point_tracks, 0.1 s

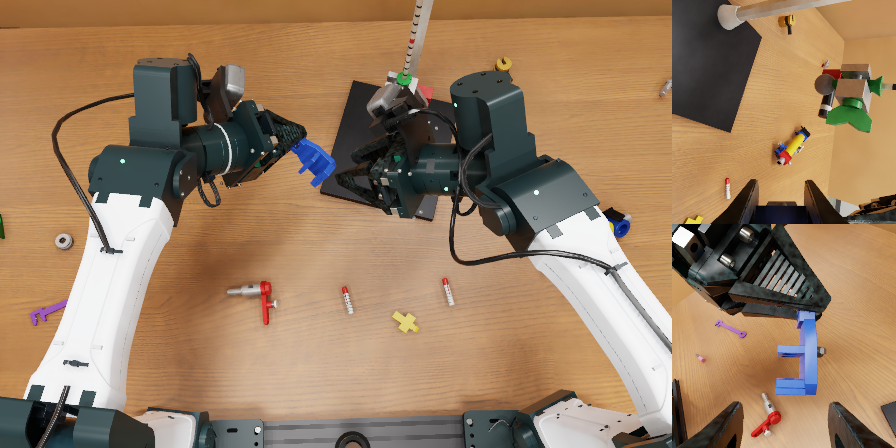R 20 -67 682, -85 -7 53, 43 -66 61, 44. L -53 -108 717, 73 -21 64, 55 -37 -75, 23. Camera 928, 0 -32 -95
0: (448.3, 169.9, 0.619)
1: (341.5, 184.5, 0.663)
2: (363.6, 152.5, 0.702)
10: (210.5, 150.3, 0.640)
11: (302.8, 129.3, 0.701)
12: (285.7, 146.0, 0.734)

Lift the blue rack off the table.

0: (439.1, 171.0, 0.636)
1: (336.3, 186.9, 0.681)
2: (358.0, 157.1, 0.720)
10: (210.0, 148.9, 0.638)
11: (297.9, 132.2, 0.707)
12: (290.0, 139.8, 0.722)
